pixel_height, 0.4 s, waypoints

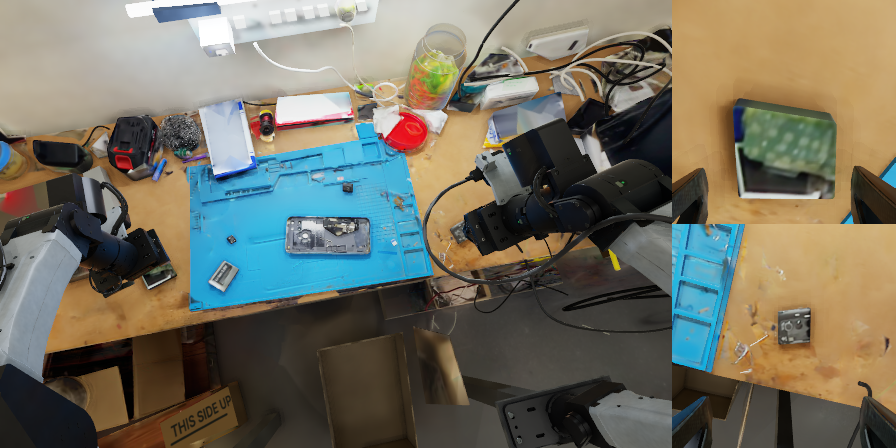R 251 575 196, -10 97 23, 91 0 42, 76. L -350 676 141, 0 100 2, 84 -1 54, 71. Camera 712, 0 95 32, 100 0 0

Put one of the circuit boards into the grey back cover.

R488223137500500500499 L149268032500499498499
